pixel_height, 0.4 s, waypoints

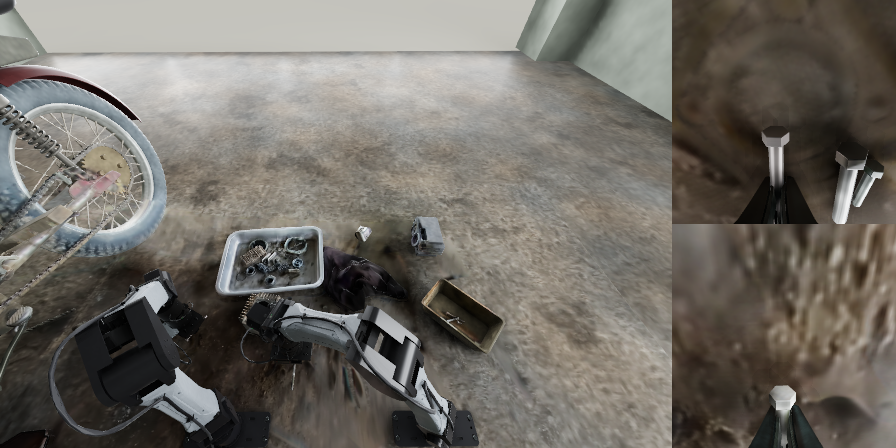R -115 803 200, 0 100 -10, 100 0 -2, 6. L -432 812 283, 0 100 0, -89 0 46, 5. Camera 825, 0 75 66, 100 0 0

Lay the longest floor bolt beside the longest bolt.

R296361019499497500494 L195331009498501500495
